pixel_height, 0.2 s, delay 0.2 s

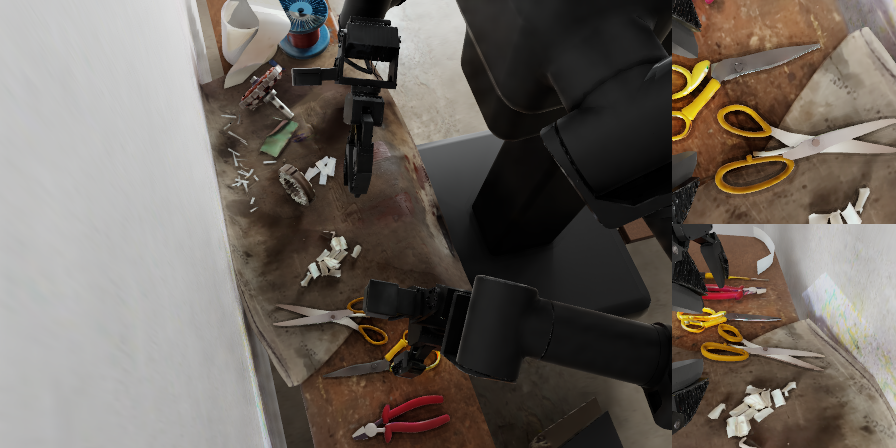R 33 857 464, -10 61 -78, -17 77 62, 37. L 108 975 225, -29 96 3, 13 1 99, 72. Camera 1043, 0 91 42, 100 0 0

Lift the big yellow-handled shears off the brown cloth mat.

R355189186500500500501 L370312037501512502510
